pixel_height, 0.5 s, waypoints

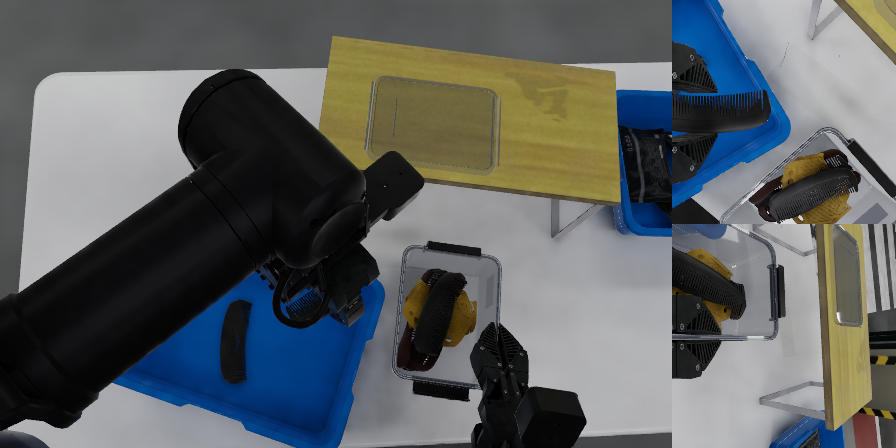R 229 742 111, 8 57 81, 99 5 -13, 4. L 18 699 156, 0 100 1, 66 0 -75, 38. Camera 869, 4 94 33, 100 -4 0

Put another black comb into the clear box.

R495338128500500500496 L447306177499438500489
